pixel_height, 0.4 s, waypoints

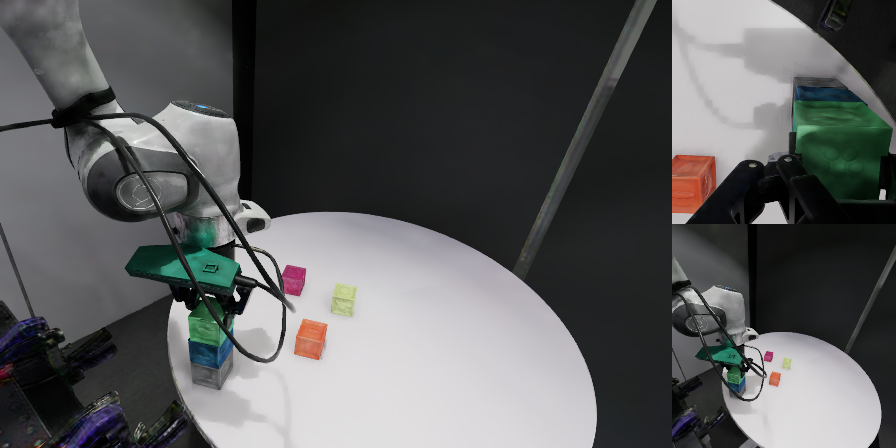R -152 435 434, 0 100 -1, -99 0 14, 50. Camera 573, 6 46 88, 99 -13 0

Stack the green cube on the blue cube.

R212319139500500500538
